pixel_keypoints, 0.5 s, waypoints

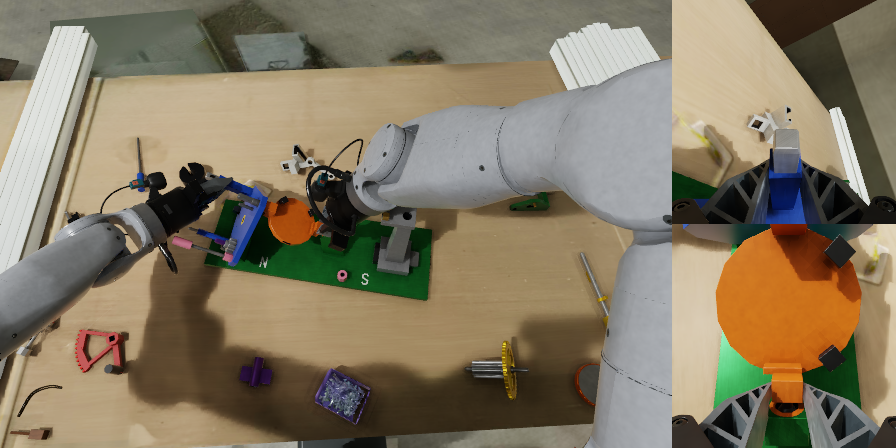R -27 5 738, -48 33 81, 17 -87 46, 18. L -203 -74 775, 65 -47 60, 49 -34 -80, 16. Camera 757, 0 -46 -89

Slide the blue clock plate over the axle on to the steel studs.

R519468500484511506486497495 L334489492395436479387456505
